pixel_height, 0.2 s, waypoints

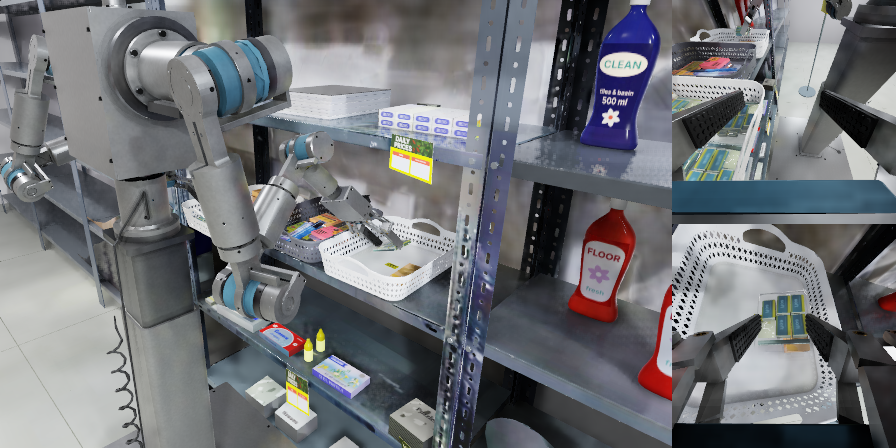R 135 460 1038, 62 71 33, 68 -28 -68, 58. L -415 439 1229, 69 45 -56, -63 0 -78, 93. Camera 551, 0 37 93, 100 -1 0

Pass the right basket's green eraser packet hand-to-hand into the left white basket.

R389237109502500500490 L188208111500500500499
